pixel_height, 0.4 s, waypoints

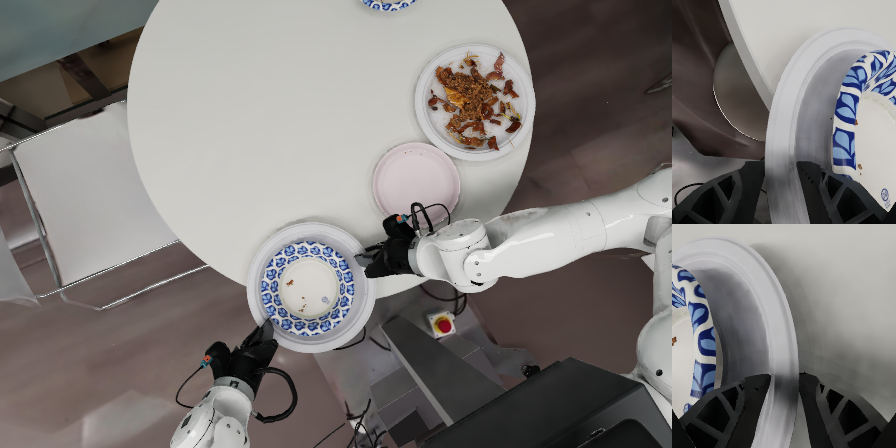R 54 917 31, -60 80 3, 71 51 49, 15. L -144 919 -111, 15 80 58, 70 -50 51, 18. Camera 971, 0 100 10, 100 0 0

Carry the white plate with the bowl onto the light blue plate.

R363253050500500499485 L265324049500500499482
